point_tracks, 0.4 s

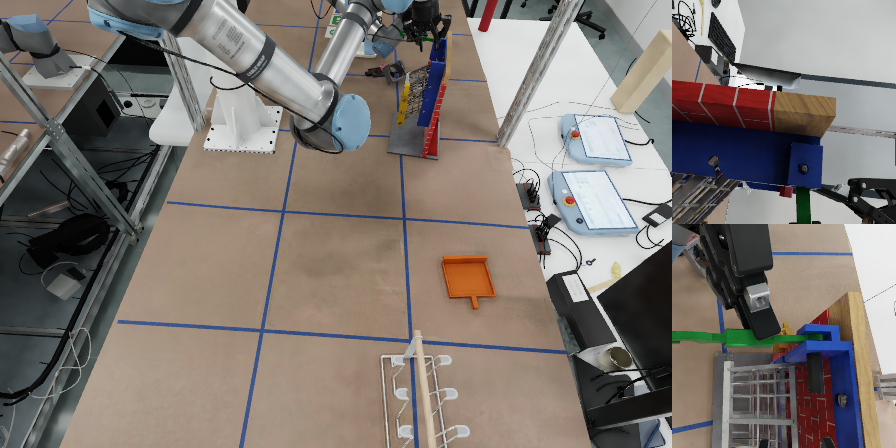R 287 -552 1138, 28 39 88, 95 4 -32, 40. L 287 -620 1212, 19 83 -53, 13 -56 -82, 13. Camera 972, 1 -58 -82
0: (425.9, 11.3, 1.033)
1: (418.8, 47.2, 1.147)
2: (438.5, 45.0, 1.128)
10: (412.0, 17.0, 1.275)
11: (424.5, 31.3, 1.198)
12: (421.3, 41.0, 1.225)

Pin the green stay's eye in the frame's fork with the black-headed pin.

0: (416.2, 37.1, 0.972)
1: (410.1, 59.5, 1.095)
2: (430.6, 59.4, 1.077)
10: (412.1, 17.0, 1.276)
11: (424.0, 33.2, 1.204)
12: (422.0, 39.1, 1.220)
